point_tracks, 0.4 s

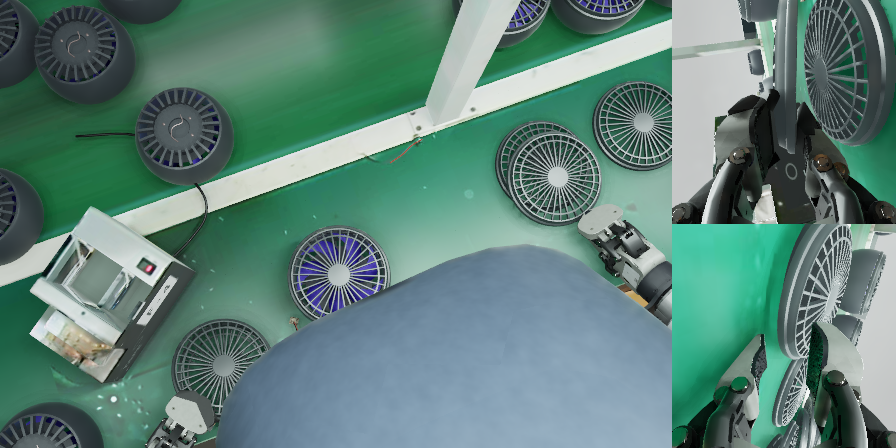R 353 -2 1012, -52 -63 58, -27 -52 -81, 30. L -177 232 938, 51 -78 37, -12 36 93, 12. Camera 1024, 0 -17 -99
0: (657.5, 281.1, 0.943)
1: (590.1, 232.2, 1.033)
2: (590.7, 213.2, 0.992)
10: (142.0, 489.1, 0.894)
11: (199.4, 405.8, 0.953)
12: (198.1, 402.6, 0.924)

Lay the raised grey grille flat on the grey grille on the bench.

0: (650.4, 271.9, 0.948)
1: (583.9, 223.9, 1.037)
2: (584.1, 204.9, 0.997)
10: (144.4, 486.8, 0.894)
11: (200.1, 409.6, 0.976)
12: (201.8, 400.2, 0.937)
